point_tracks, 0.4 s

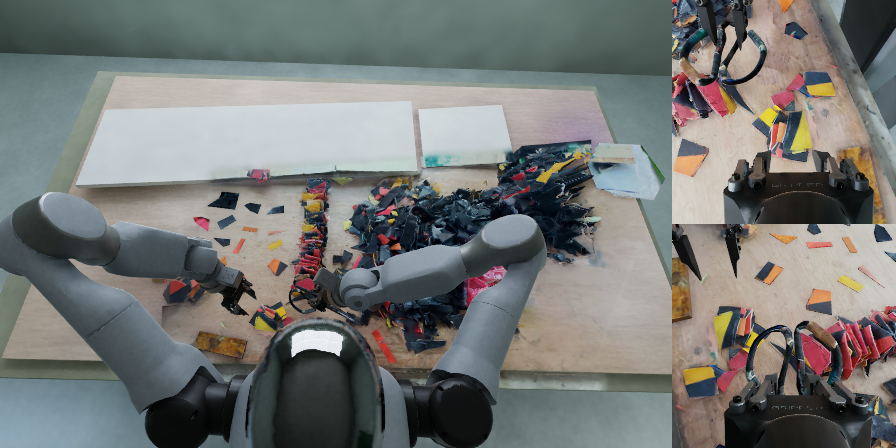R -74 221 1154, -44 21 87, 44 -80 42, 32. L -252 242 1126, 28 54 79, -33 83 -45, 50. Camera 1230, 2 -46 -89
0: (328.3, 294.7, 1.050)
1: (307.5, 304.4, 1.144)
2: (315.5, 289.3, 1.165)
10: (230.8, 289.4, 1.031)
11: (245.8, 317.1, 1.110)
12: (256.0, 295.1, 1.142)

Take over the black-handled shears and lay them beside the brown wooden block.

0: (328.2, 294.6, 1.050)
1: (310.0, 299.7, 1.150)
2: (313.1, 293.9, 1.159)
10: (260.1, 260.1, 1.036)
11: (275.3, 288.5, 1.115)
12: (284.0, 272.3, 1.138)
